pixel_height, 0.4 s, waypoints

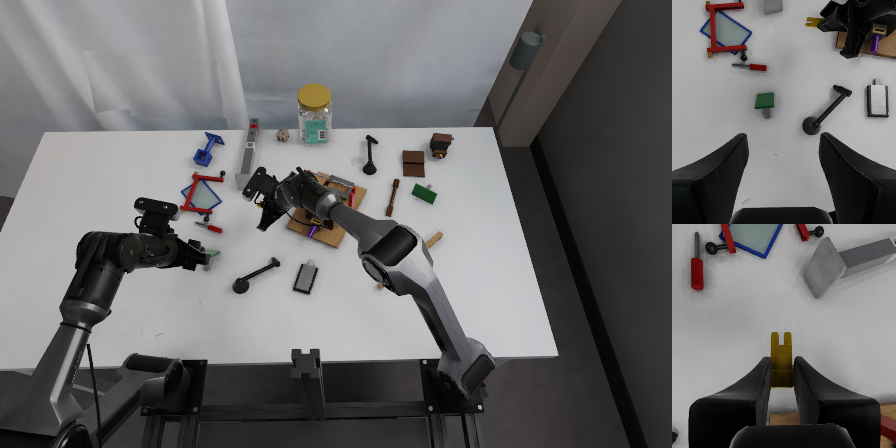R -161 876 559, -44 83 34, 45 -12 88, 17. L -293 729 361, 12 88 45, 97 -2 -23, 59. Camera 951, 1 87 50, 100 -1 0

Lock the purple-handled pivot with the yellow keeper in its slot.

R285213094513463459483 L196244115456490510501
